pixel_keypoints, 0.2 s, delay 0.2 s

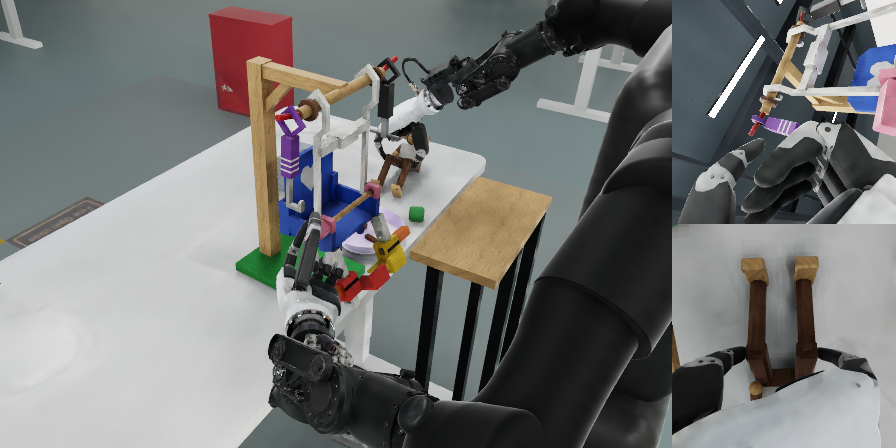R 136 -141 1359, 1 83 55, -87 -27 41, 61, tips -3 88 204, -5 172 213, -16 119 142, -33 121 143, -50 129 144. L -34 -2 811, -6 -96 26, -29 26 92, 33, tips 40 104 200, 44 161 203, 41 120 137, 59 124 134, 77 131 132. Camera 686, 1 -84 -55

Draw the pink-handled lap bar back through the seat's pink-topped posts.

R565327500569406507556402493i500500500r500500500 L442643495458520513483510513
